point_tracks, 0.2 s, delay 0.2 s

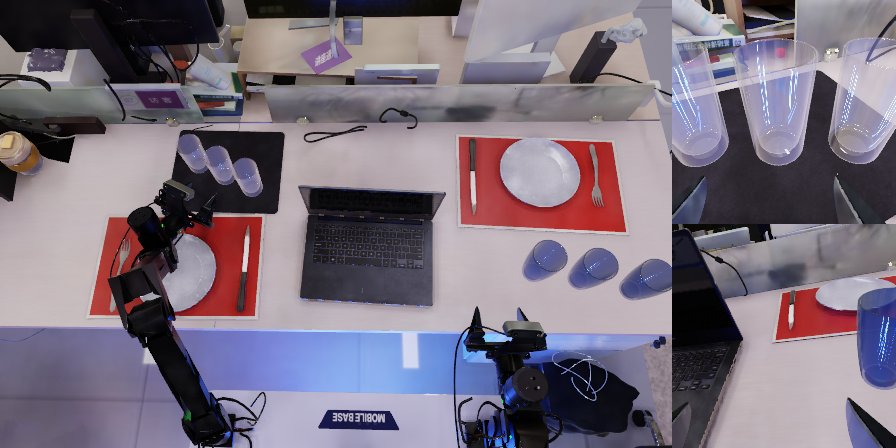R 344 188 1068, -2 -84 55, 99 5 11, 87. L -343 -80 1286, 45 -70 55, 89 41 -21, 73. Camera 1209, -4 -38 -92
0: (510.3, 369.2, 1.002)
1: (474.1, 312.0, 1.062)
2: (522.8, 313.6, 1.073)
10: (171.8, 225.7, 1.220)
11: (216.8, 199.8, 1.277)
12: (186.3, 185.3, 1.296)

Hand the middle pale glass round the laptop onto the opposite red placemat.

10: (185.4, 206.9, 1.249)
11: (229.3, 183.1, 1.305)
12: (200.1, 169.2, 1.326)
